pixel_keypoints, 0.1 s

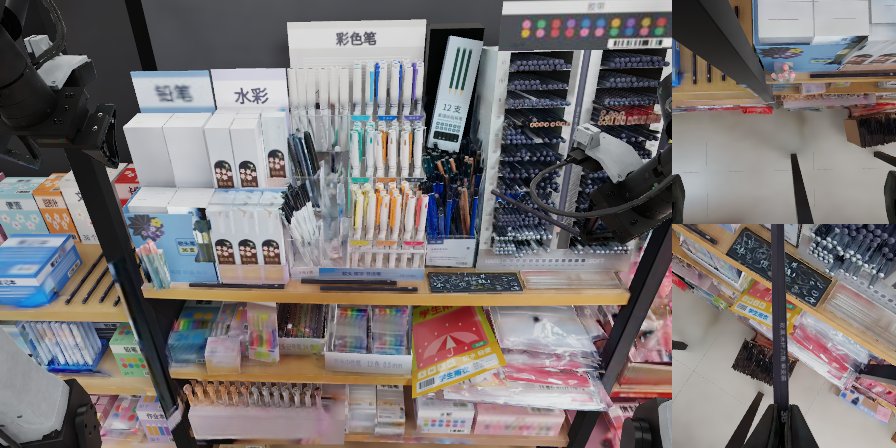R 327 10 607, -20 46 87, 86 -33 38, 6. L -331 -83 595, 4 49 87, 100 2 -5, 98. Camera 570, -3 -83 -56

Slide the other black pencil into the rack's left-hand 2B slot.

R847363400766451433782447423 L179296500
